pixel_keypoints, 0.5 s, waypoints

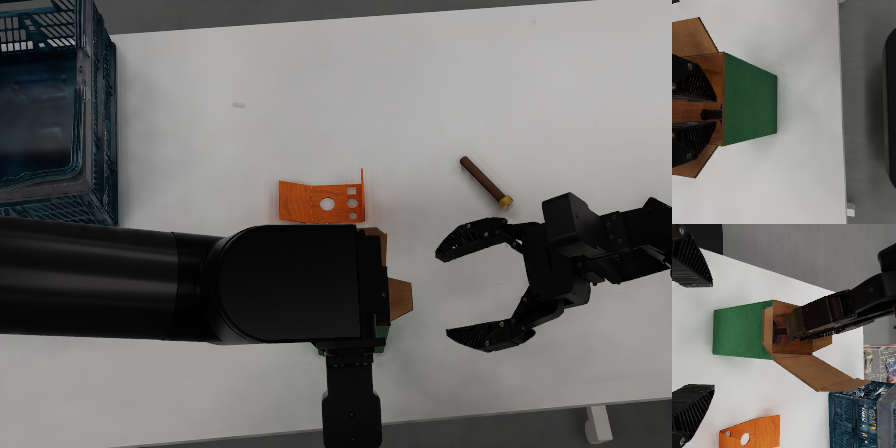R 125 81 844, -82 29 50, -8 -92 40, 84. L 7 89 816, -1 15 99, -100 4 -2, 17. Camera 905, 0 -39 -92

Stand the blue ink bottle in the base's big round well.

R733570457644679483632552482 L510596458491609464522606464
